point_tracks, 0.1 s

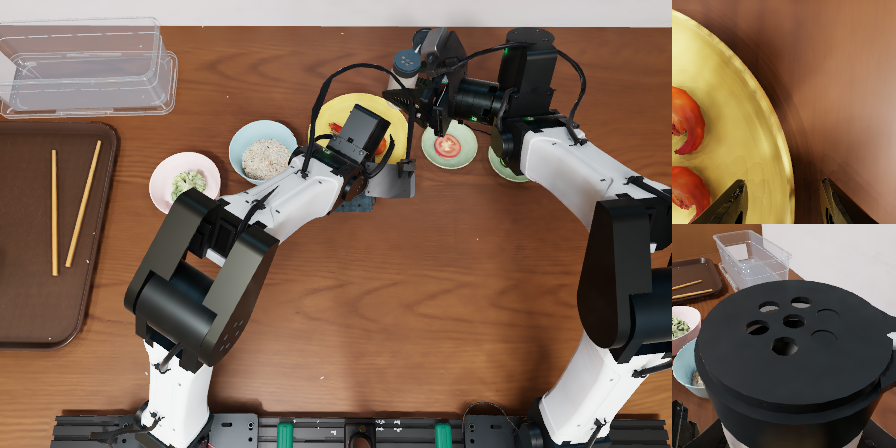R 89 -204 710, -88 -29 37, 42 -85 32, 37. L 44 -75 837, 24 -7 97, 1 100 7, 34. Camera 790, 0 -34 -94
0: (476.7, 102.0, 0.665)
1: (388.8, 100.6, 0.701)
2: (403.5, 71.2, 0.719)
10: (346.3, 179.0, 0.721)
11: (361.6, 196.2, 0.839)
12: (361.2, 164.9, 0.835)

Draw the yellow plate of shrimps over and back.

0: (476.7, 102.0, 0.665)
1: (393.7, 90.9, 0.707)
2: (398.8, 80.6, 0.713)
10: (346.0, 180.5, 0.721)
11: (361.0, 196.2, 0.839)
12: (360.7, 167.7, 0.836)
